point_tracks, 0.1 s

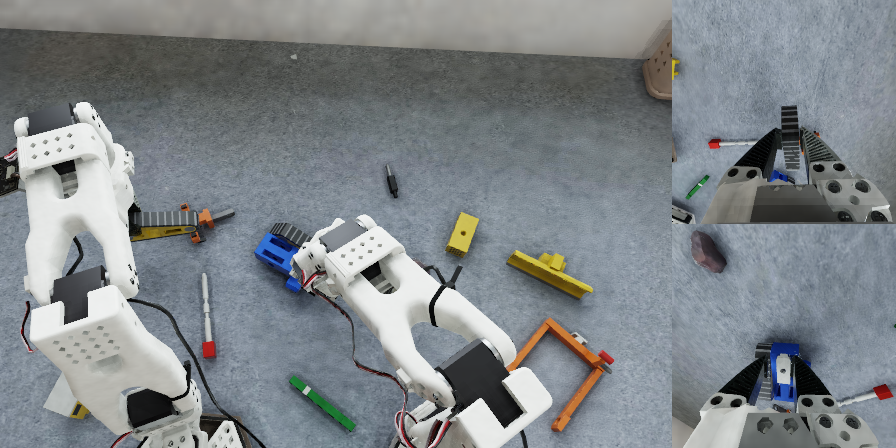R -21 56 538, -15 23 96, -53 80 -27, 14. L -208 -12 521, -1 44 90, -17 -89 43, 16. Camera 553, 3 -41 -91
0: (332.2, 259.2, 0.423)
1: (324.2, 264.4, 0.543)
2: (306.9, 291.2, 0.533)
10: (79.3, 144.0, 0.413)
11: (130.9, 197.1, 0.529)
12: (130.9, 227.8, 0.514)

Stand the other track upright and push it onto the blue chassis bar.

0: (332.4, 259.1, 0.423)
1: (320.8, 269.6, 0.541)
2: (310.5, 285.5, 0.535)
10: (115.2, 150.1, 0.411)
11: (160.0, 208.0, 0.523)
12: (158.2, 225.8, 0.515)
